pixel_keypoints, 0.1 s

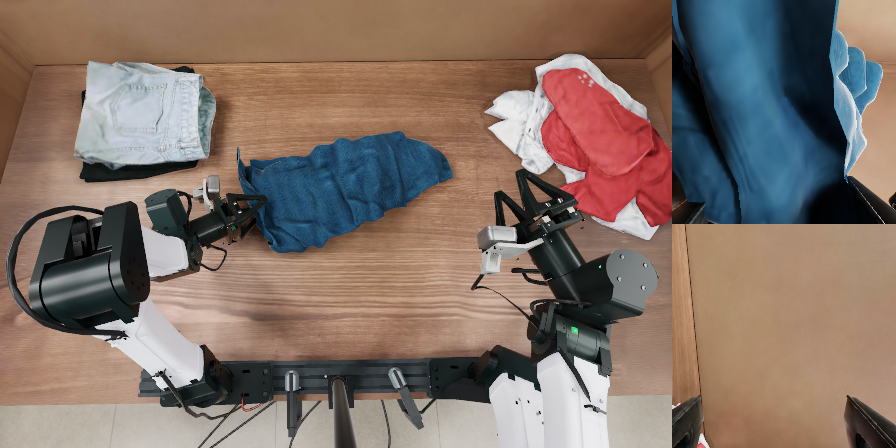R 269 -55 564, -37 -87 33, 7 -38 -92, 65. L -160 -37 782, 82 -41 40, 23 -40 -89, 54. Camera 790, 0 -31 -95

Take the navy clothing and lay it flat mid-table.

R718554510660470514688427509 L373521505427481530426491484
